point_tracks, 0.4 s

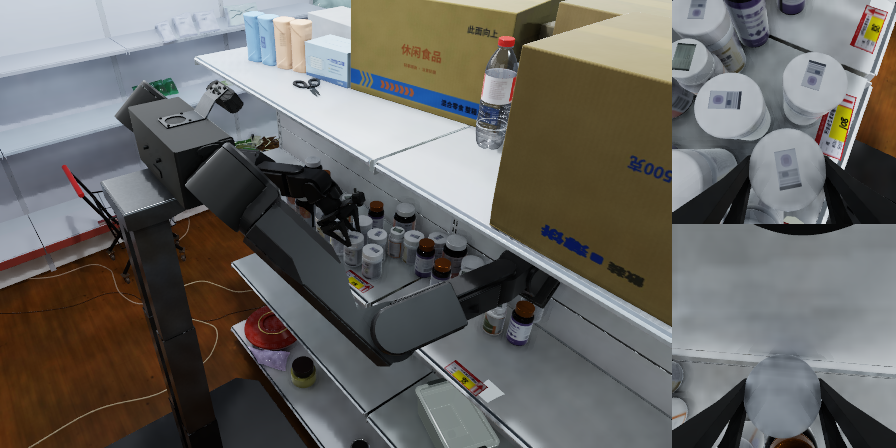R 444 149 1125, 51 37 78, 65 43 -63, 52. L 43 35 1342, 54 82 20, -48 50 -72, 52. Camera 870, 0 -83 -56
0: (524.4, 275.1, 1.031)
1: (521.9, 282.7, 1.147)
2: (551.0, 299.4, 1.102)
10: (327.3, 199.9, 1.319)
11: (345.7, 244.4, 1.316)
12: (358.3, 230.3, 1.368)

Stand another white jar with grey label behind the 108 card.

0: (524.5, 275.1, 1.031)
1: (529.8, 287.2, 1.134)
2: (542.6, 294.6, 1.115)
10: (328.9, 202.3, 1.318)
11: (350.5, 243.1, 1.329)
12: (356.1, 237.0, 1.352)
